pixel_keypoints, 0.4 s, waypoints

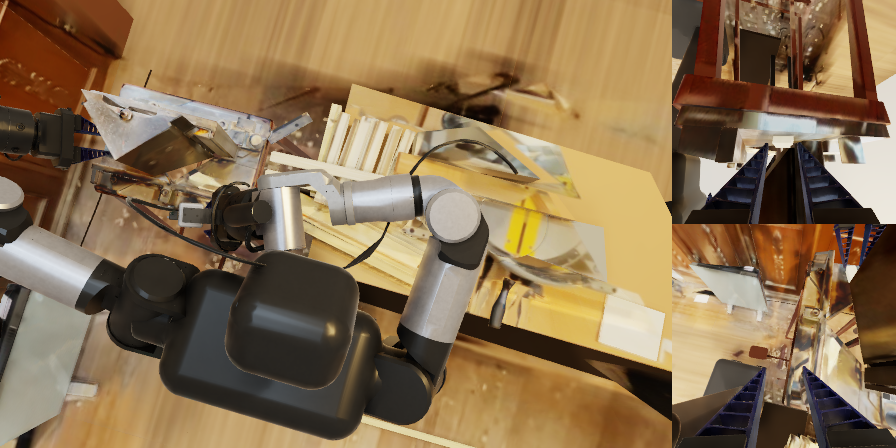R -256 -8 1066, -66 5 75, 1 -100 8, 43. L -496 -173 1162, 65 4 75, -1 -100 6, 35. Camera 1312, 0 -7 -100

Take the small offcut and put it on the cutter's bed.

R403488500372519500373469500 L208364470267358477266401476
